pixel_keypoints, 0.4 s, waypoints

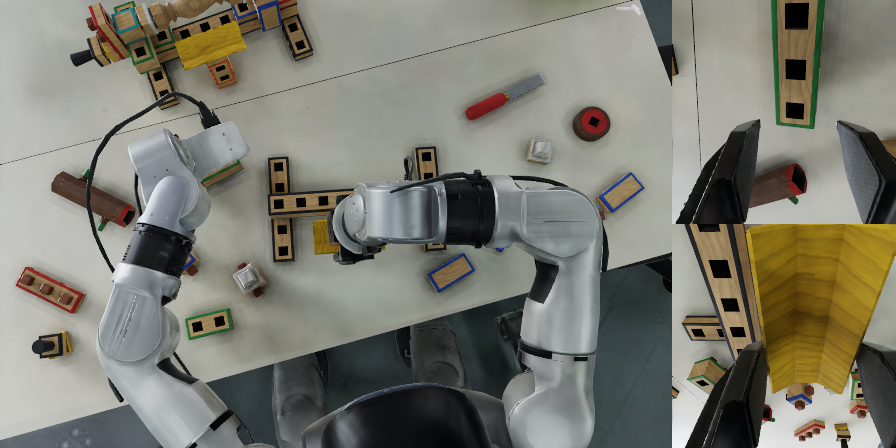R 4 16 724, -24 17 96, 7 98 -16, 43. L -200 -69 772, -9 -1 100, 45 89 5, 44. Camera 834, 0 -17 -99

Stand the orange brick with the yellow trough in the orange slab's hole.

R530495510503510503505532513 L339413500366454500346397500
